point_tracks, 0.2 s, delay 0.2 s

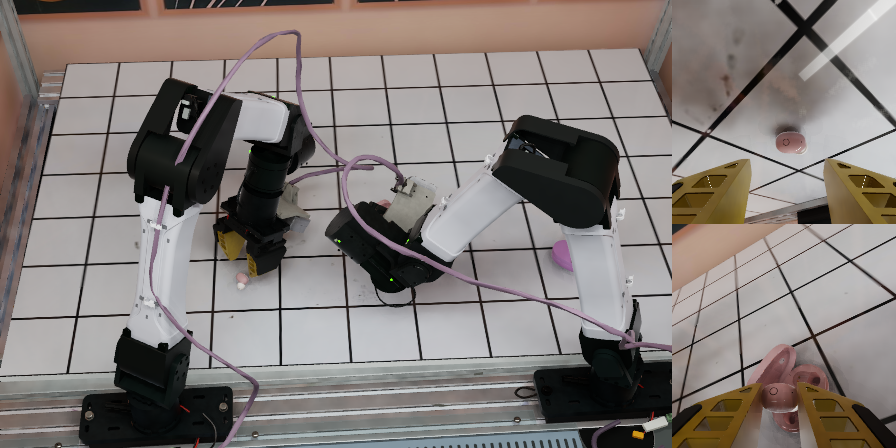R 78 -9 1436, 2 -41 91, 91 39 16, 21. L -137 56 1416, -24 82 52, 71 52 -48, 39. Camera 1124, 0 -67 -74
0: (389.6, 252.2, 1.326)
1: (374.9, 212.4, 1.433)
2: (399.3, 223.2, 1.439)
10: (260.7, 194.6, 1.353)
11: (257.7, 272.2, 1.401)
12: (231.3, 251.0, 1.430)

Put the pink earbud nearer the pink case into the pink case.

0: (389.5, 262.6, 1.337)
1: (381.3, 221.4, 1.443)
2: (399.7, 230.0, 1.447)
10: (260.7, 194.6, 1.353)
11: (257.5, 272.1, 1.401)
12: (231.5, 251.2, 1.429)
